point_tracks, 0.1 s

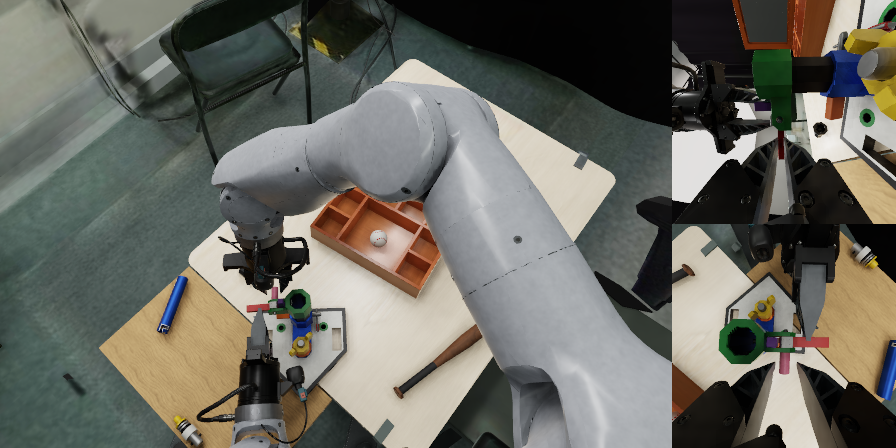R -113 117 835, 2 69 73, -100 7 -4, 24. L -141 161 828, -9 -88 47, 0 47 88, 6. Camera 902, 0 -47 -88
0: (264.5, 245.6, 0.748)
1: (285.3, 288.4, 0.836)
2: (260.8, 290.3, 0.834)
10: (257.1, 384.9, 0.771)
11: (257.6, 316.8, 0.839)
12: (255.4, 312.4, 0.816)

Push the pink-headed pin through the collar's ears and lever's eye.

0: (265.0, 245.5, 0.749)
1: (286.1, 287.9, 0.838)
2: (261.3, 289.8, 0.836)
10: (257.2, 384.9, 0.771)
11: (258.1, 317.9, 0.845)
12: (254.9, 311.2, 0.810)
